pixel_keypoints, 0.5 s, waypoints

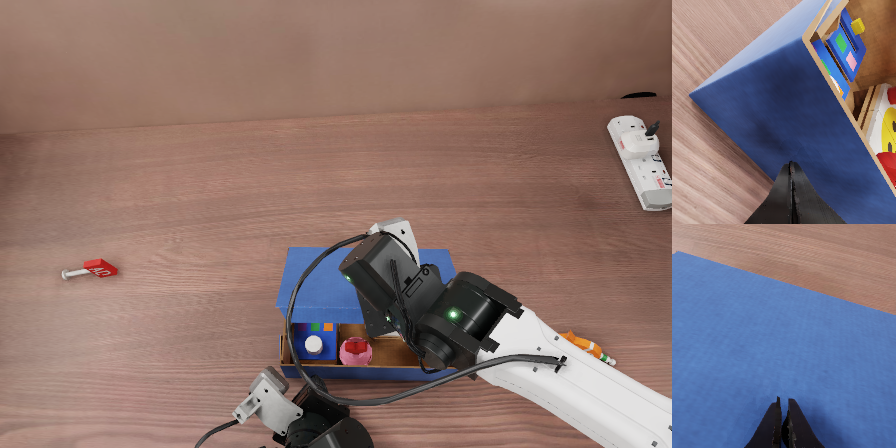R 69 87 747, -11 -7 99, 97 -24 9, 0. L -28 238 831, 8 -43 90, 55 -73 -40, 0. Camera 898, -1 -49 -87

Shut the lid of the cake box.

R572697544545660537558656537 L471830499486730499479742499
